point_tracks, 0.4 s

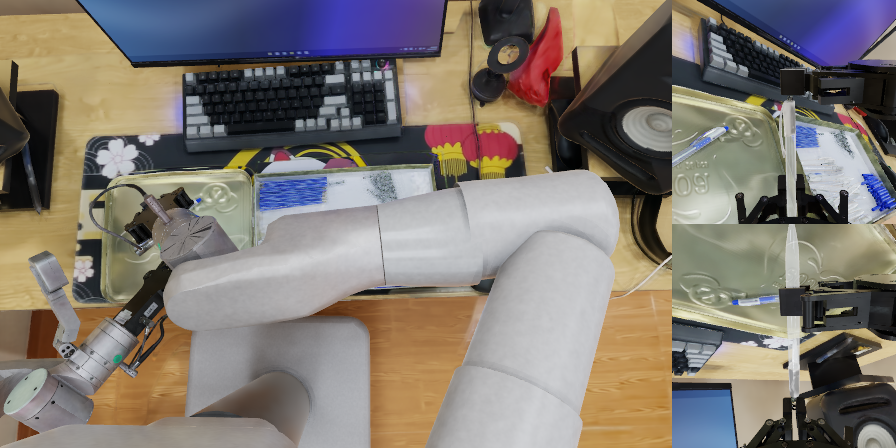R -258 -24 641, -54 -25 80, -72 63 -30, 4. L -222 49 696, 53 -71 47, 72 8 -69, 8. Camera 768, -1 -23 -97
0: (173.7, 228.6, 0.545)
1: (158.4, 201.4, 0.645)
2: (144.1, 212.0, 0.637)
10: (131.6, 320.0, 0.639)
11: (194.5, 257.5, 0.686)
12: (185.2, 255.1, 0.706)

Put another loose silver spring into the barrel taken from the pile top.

0: (174.7, 229.6, 0.546)
1: (163.9, 199.7, 0.648)
2: (140.5, 216.7, 0.636)
10: (131.5, 320.0, 0.639)
11: (193.0, 257.1, 0.689)
12: (186.4, 255.5, 0.703)
